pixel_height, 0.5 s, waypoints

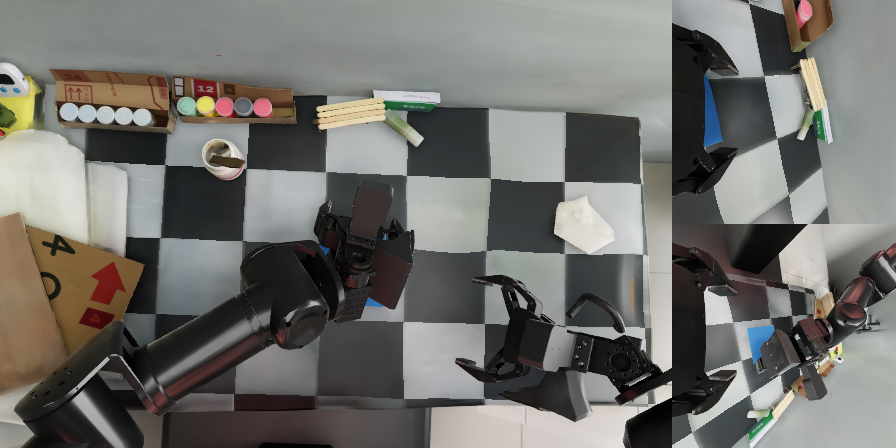R 201 695 -86, -73 66 18, 24 0 97, 105. L 76 833 77, 15 81 56, 97 0 -26, 105. Camera 862, 4 100 7, 100 -4 0

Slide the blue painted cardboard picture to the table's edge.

R458318167500500500452 L361214021500500500459
